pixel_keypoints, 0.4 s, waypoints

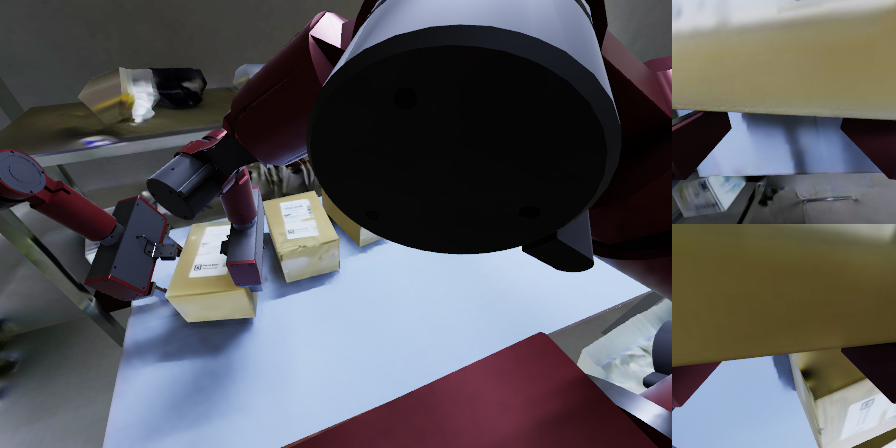R -161 84 594, -7 61 79, -11 -79 60, 92. L -321 99 581, 23 55 80, 13 80 -59, 91. Base. Head -22 42. Camera 556, 0 -75 -66

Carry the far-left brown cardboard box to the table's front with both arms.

R413524465421612473424542469 L289544464333631466346548475 B500500500 E501499
